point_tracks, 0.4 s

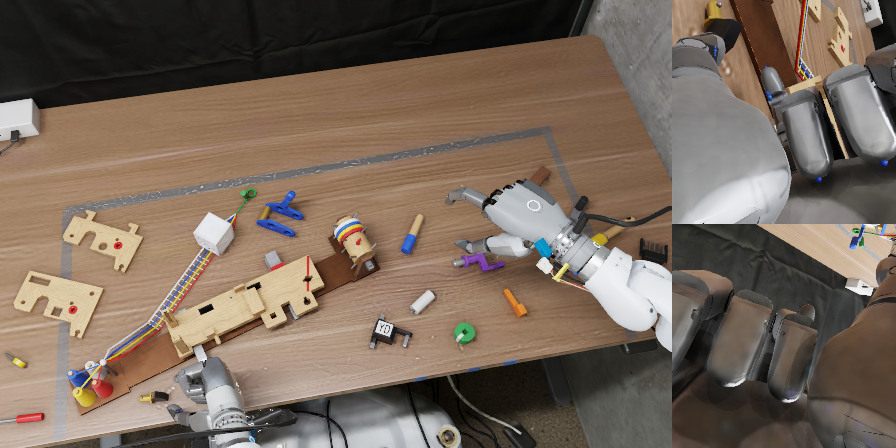R 201 -4 1026, -52 8 85, 24 97 6, 57, tips -69 -129 234, -66 -198 235, -30 -145 134, -9 -147 130, 10 -154 122. L -274 288 1074, -93 8 37, 9 -90 42, 34, tips -62 147 224, -62 192 226, -30 153 127, -9 155 123, 10 161 115. Camera 1131, 0 -47 -88
0: (516.5, 215.1, 0.924)
1: (454.6, 198.7, 1.024)
2: (465.4, 244.7, 1.029)
3: (-0.069, -0.129, 0.234)
4: (-0.066, -0.198, 0.235)
5: (-0.030, -0.145, 0.134)
6: (-0.009, -0.147, 0.130)
7: (0.010, -0.154, 0.122)
10: (236.2, 395.3, 1.029)
11: (178.2, 377.7, 1.085)
12: (171.8, 410.1, 1.062)
13: (-0.062, 0.147, 0.224)
14: (-0.062, 0.192, 0.226)
15: (-0.030, 0.153, 0.127)
16: (-0.009, 0.155, 0.123)
17: (0.010, 0.161, 0.115)

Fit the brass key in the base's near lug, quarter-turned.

0: (516.0, 214.9, 0.924)
1: (454.0, 197.5, 1.024)
2: (465.4, 245.3, 1.029)
10: (233.1, 397.2, 1.038)
11: (175.0, 379.9, 1.092)
12: (168.7, 411.2, 1.070)
